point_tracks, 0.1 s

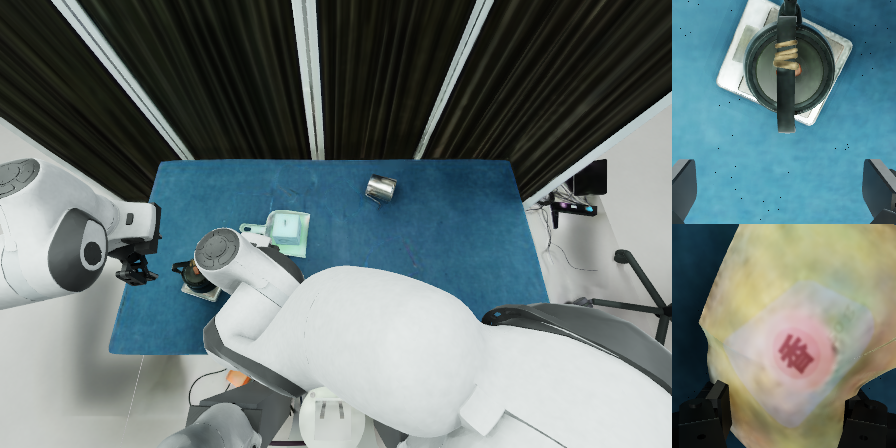R -186 169 746, -3 41 91, 98 20 -6, 45. L -402 72 666, -1 39 92, 14 91 -39, 85. Camera 845, 1 -39 -92
0: (249.6, 280.8, 0.636)
1: (248.4, 289.2, 0.748)
2: (273.7, 294.9, 0.744)
10: (119.3, 237.3, 0.556)
11: (152.2, 279.7, 0.646)
12: (156.9, 234.5, 0.687)

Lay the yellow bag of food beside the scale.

0: (244.3, 285.9, 0.659)
1: (252.3, 294.4, 0.771)
2: (262.0, 296.7, 0.769)
10: (119.4, 237.4, 0.556)
11: (152.3, 279.8, 0.646)
12: (156.9, 234.6, 0.687)
